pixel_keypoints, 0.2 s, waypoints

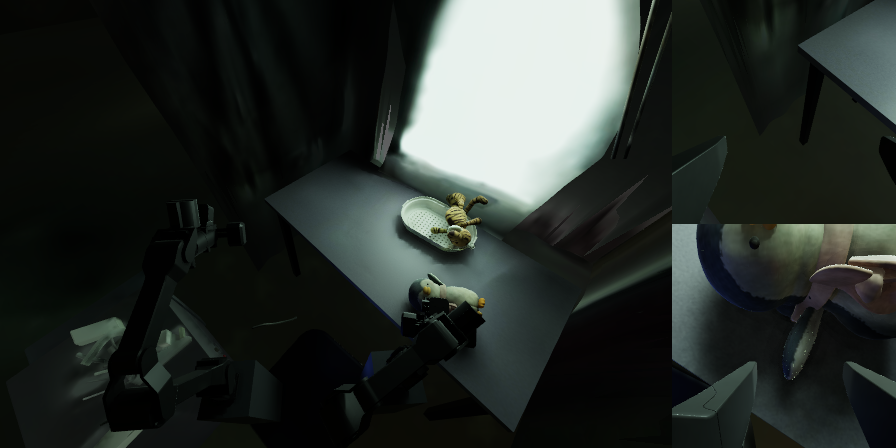R 292 298 751, 28 18 94, 95 5 -29, 49. L -341 18 736, -6 -18 98, 100 -5 6, 86. Camera 871, 0 -63 -77

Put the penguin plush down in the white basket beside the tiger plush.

R596667555588645544607657541 L365524500402508500365511500
